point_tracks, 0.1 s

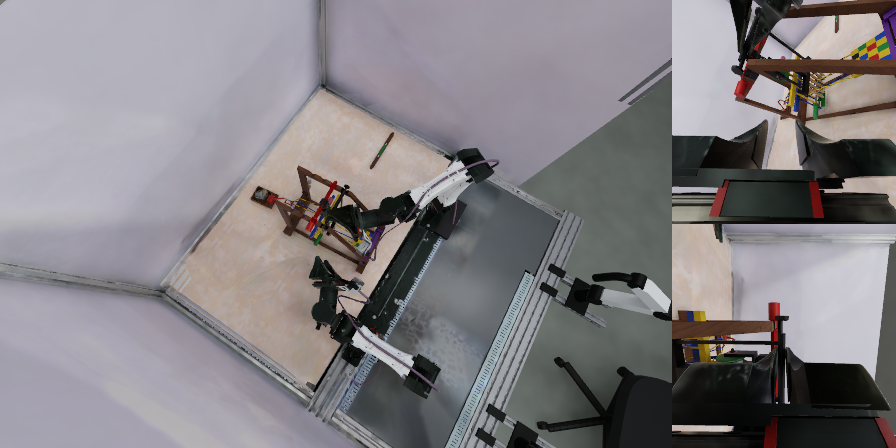R -15 -26 1028, -98 19 -5, 0 -29 -96, 11. L -42 126 1067, 11 -93 34, 52 35 78, 42. Camera 1298, 1 -28 -96
0: (367.7, 208.9, 1.034)
1: (331.4, 217.5, 1.043)
2: (331.2, 214.5, 1.013)
10: (318.8, 298.3, 1.025)
11: (328.5, 264.1, 1.091)
12: (318.3, 259.4, 1.042)

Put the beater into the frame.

0: (367.5, 209.6, 1.041)
1: (331.3, 217.6, 1.044)
2: (331.2, 215.7, 1.025)
10: (318.8, 298.3, 1.025)
11: (328.5, 264.1, 1.091)
12: (318.2, 259.4, 1.042)
